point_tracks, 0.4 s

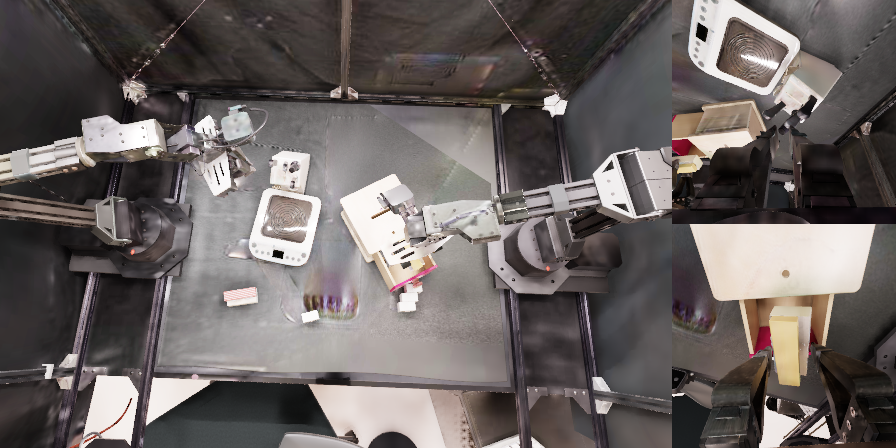R 163 66 868, 1 30 96, 89 -43 13, 38. L -178 -117 826, 48 9 87, -30 -91 27, 8. Camera 996, 0 -28 -96
0: (422.9, 240.5, 0.753)
1: (399.8, 260.8, 0.864)
2: (423.5, 248.9, 0.871)
10: (203.9, 152.4, 0.721)
11: (247.1, 161.1, 0.829)
12: (250.4, 173.0, 0.822)

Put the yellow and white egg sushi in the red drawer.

0: (419.2, 245.6, 0.789)
1: (400.9, 262.8, 0.901)
2: (416.8, 254.8, 0.906)
10: (203.9, 152.3, 0.721)
11: (247.1, 161.2, 0.829)
12: (250.4, 172.9, 0.822)
